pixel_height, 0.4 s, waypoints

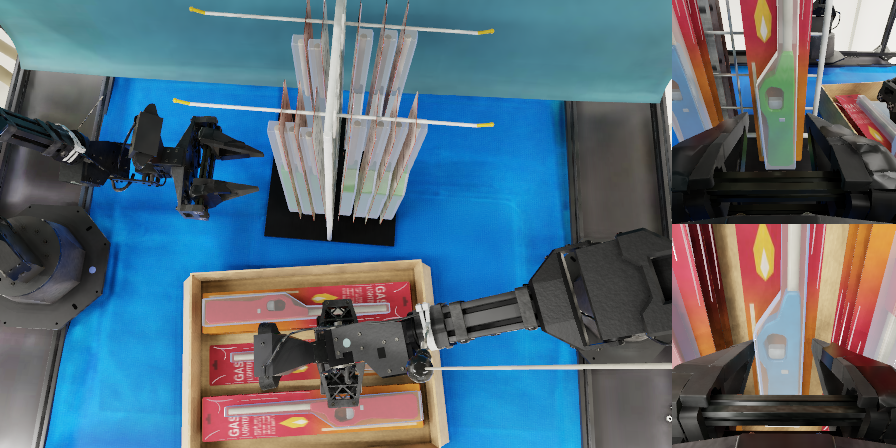R 13 886 28, 1 100 -1, -6 1 100, 50. L -119 760 293, 100 -1 -7, -7 -1 -100, 50. Camera 916, 1 96 27, 100 -1 0

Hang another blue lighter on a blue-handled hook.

R344356018500500497501 L253171156500500500501
